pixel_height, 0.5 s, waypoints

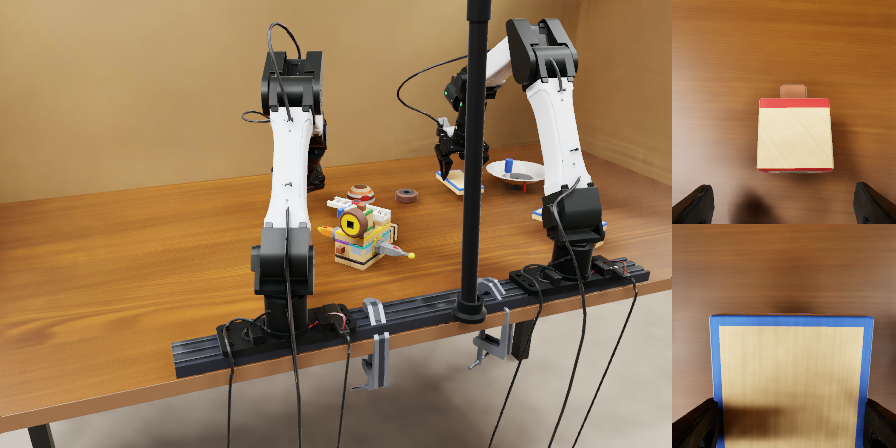R 288 466 1357, -7 97 25, 97 0 25, 63. L -106 490 1312, -29 73 62, 91 2 40, 66. Camera 517, 0 40 92, 100 1 0

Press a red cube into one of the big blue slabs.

R456174050500500500459 L291188026503501499499
